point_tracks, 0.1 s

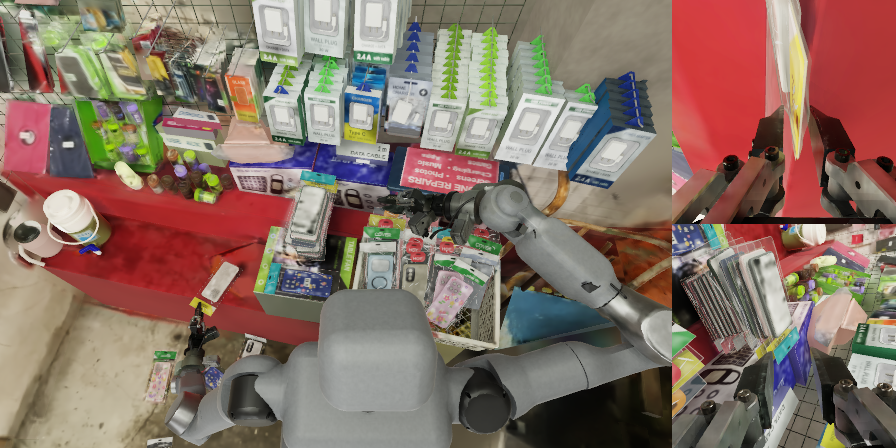R 121 -50 1032, -77 -7 64, -48 -60 -64, 29. L -515 310 1550, -9 -77 64, 4 64 77, 17. Camera 1512, -2 -48 -88
0: (427.0, 205.8, 0.955)
1: (387.7, 210.1, 1.048)
2: (379.9, 197.9, 1.016)
10: (196.6, 335.2, 1.474)
11: (201.9, 307.8, 1.564)
12: (199.0, 303.2, 1.536)

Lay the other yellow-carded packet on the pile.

0: (427.0, 205.8, 0.956)
1: (387.8, 210.1, 1.048)
2: (379.8, 197.7, 1.016)
10: (195.8, 335.0, 1.468)
11: (200.5, 306.5, 1.552)
12: (198.9, 303.9, 1.537)
